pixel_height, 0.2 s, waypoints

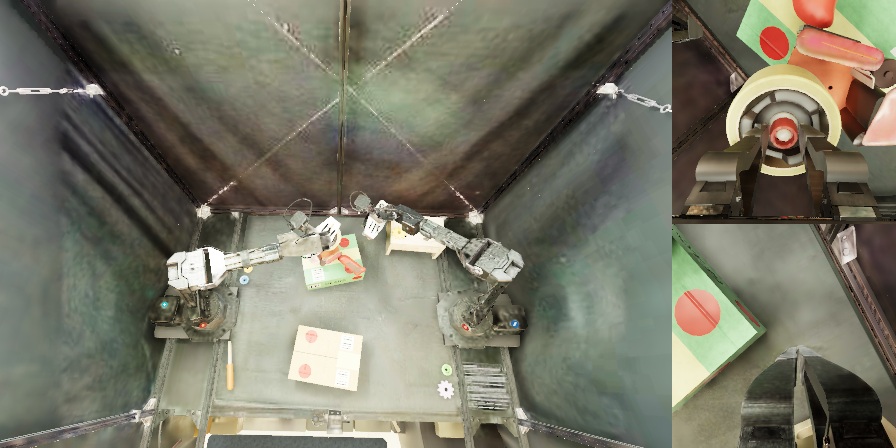R 113 1016 499, -44 87 23, 47 1 88, 0. L -29 938 412, 7 87 49, -64 42 -65, 24. Camera 1137, 1 90 44, 100 -1 0

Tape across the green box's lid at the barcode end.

R363225121500499500500 L324231241513520463476
